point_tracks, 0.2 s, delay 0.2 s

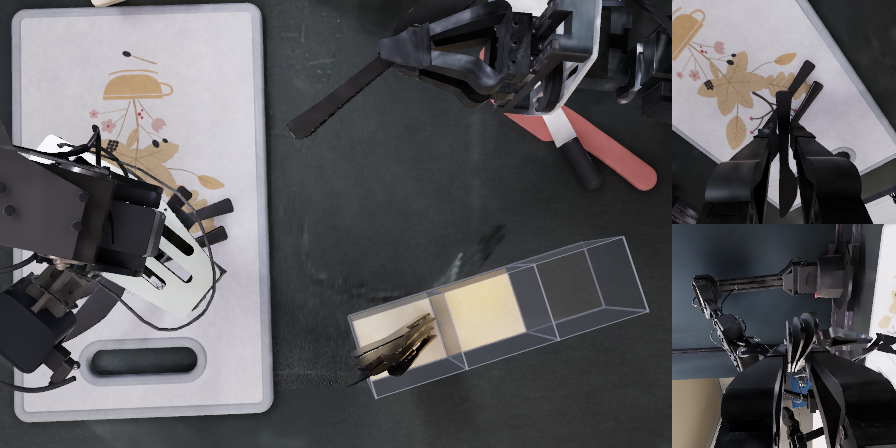R 38 -111 498, -99 -13 -1, -2 8 100, 10. L -144 -2 630, -4 6 100, 78 63 -1, 10. Camera 709, 2 -7 -100
0: (580.7, 75.8, 0.499)
1: (398.3, 44.1, 0.483)
2: (393.6, 58.4, 0.513)
10: (124.2, 210.1, 0.510)
11: (172.3, 233.4, 0.630)
12: (143.7, 210.3, 0.630)

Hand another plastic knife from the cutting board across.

0: (580.7, 75.8, 0.499)
1: (397.4, 46.6, 0.488)
2: (394.3, 56.2, 0.508)
10: (113.2, 183.2, 0.487)
11: (168.0, 206.1, 0.607)
12: (140.4, 196.6, 0.607)
